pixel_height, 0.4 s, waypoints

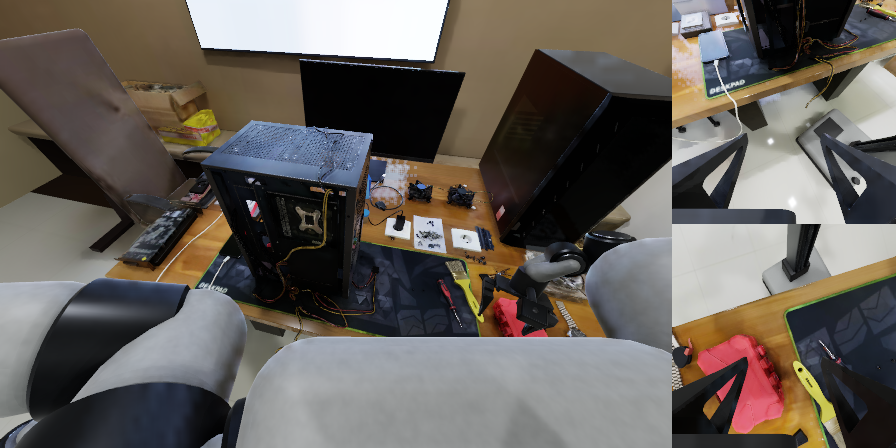R 393 556 226, -21 91 -36, -86 0 52, 89. L -336 546 138, 48 61 63, 79 0 -61, 89. Base. Camera 634, 0 72 70, 100 0 0

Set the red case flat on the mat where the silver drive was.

R503320077500500500501 L173361087500500500501 B491482521
